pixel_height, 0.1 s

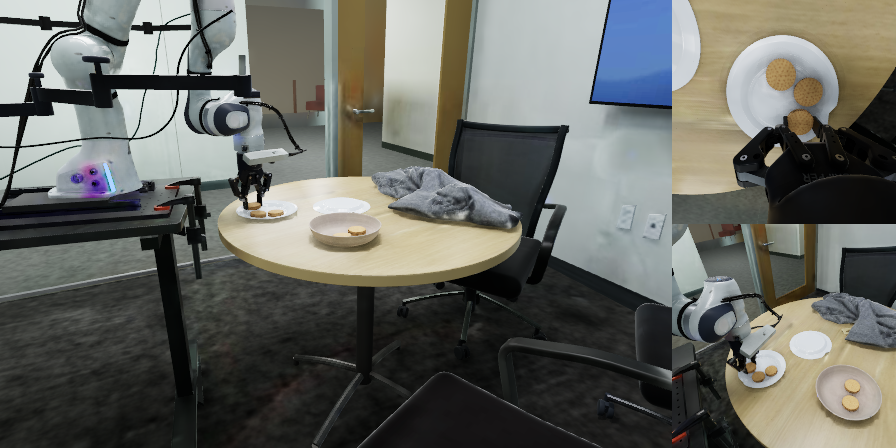R -259 388 1259, 0 100 0, -75 0 -66, 46. Camera 415, 0 34 94, 100 0 0

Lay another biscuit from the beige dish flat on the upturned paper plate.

R253206021499500500515
